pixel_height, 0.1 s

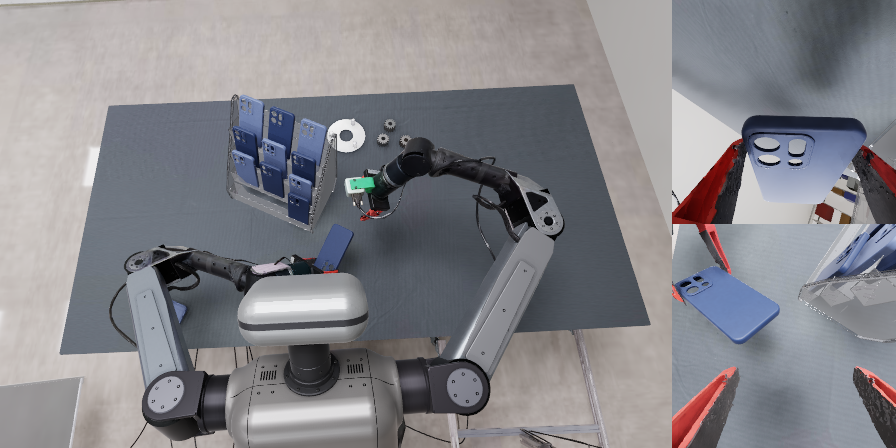R 60 891 356, -49 87 -10, -16 3 99, 77. L -40 987 209, 61 72 32, -75 40 52, 71. Camera 1141, -1 95 32, 100 1 0

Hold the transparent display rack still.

R354179272489535523498 L309268162473464478486
